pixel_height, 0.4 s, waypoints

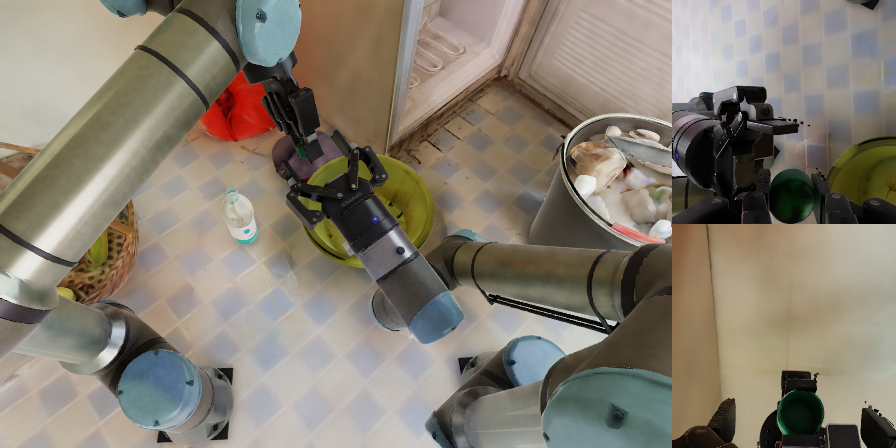R -41 471 406, -58 -27 77, -80 0 -61, 88. L -43 474 406, 37 80 -48, -48 61 63, 32. Camera 918, 0 86 50, 100 0 0

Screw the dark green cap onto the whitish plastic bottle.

R309148447499500500501 L304141456500500500468
